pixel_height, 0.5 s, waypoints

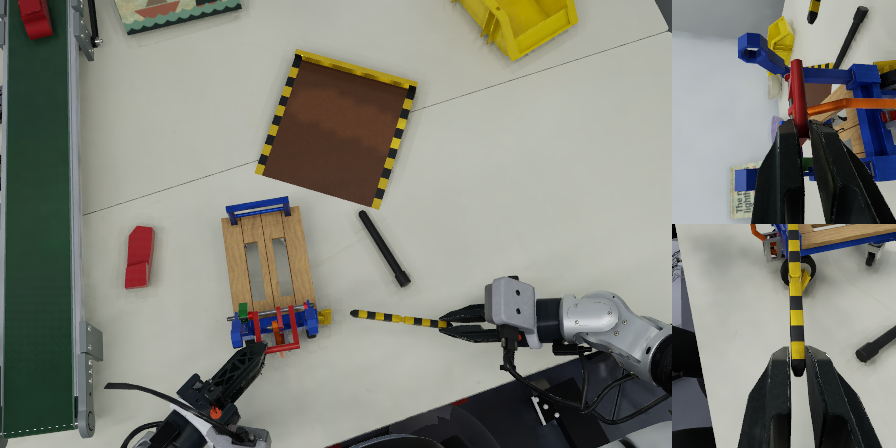R 131 856 181, -91 42 5, 7 4 100, 8. L -84 806 140, 63 16 76, 2 97 -22, 7. Camera 947, 0 94 34, 100 0 0

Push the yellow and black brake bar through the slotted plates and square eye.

R410324056504475481492 L259352141500500500493
